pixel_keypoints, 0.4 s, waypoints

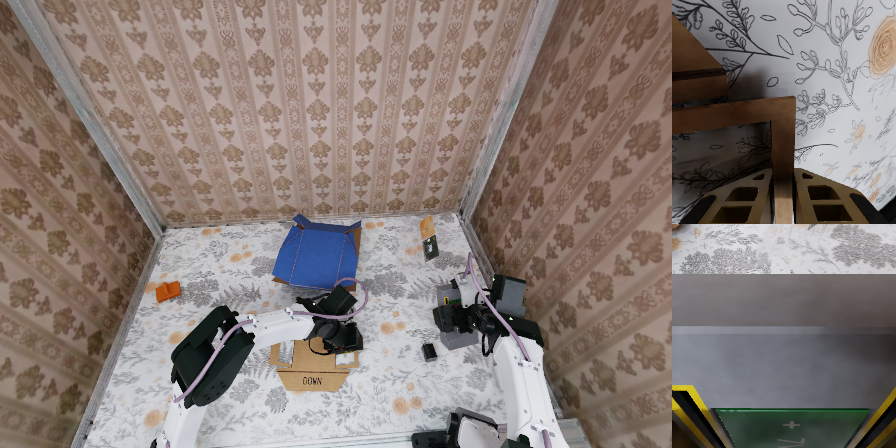R 304 216 799, -15 7 99, 97 -18 16, 82. L 52 340 874, 51 59 62, 86 -33 -39, 10. Camera 896, -1 -67 -74

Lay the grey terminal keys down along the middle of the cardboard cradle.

R649644500609631504631624496 L494654491523679490516681487
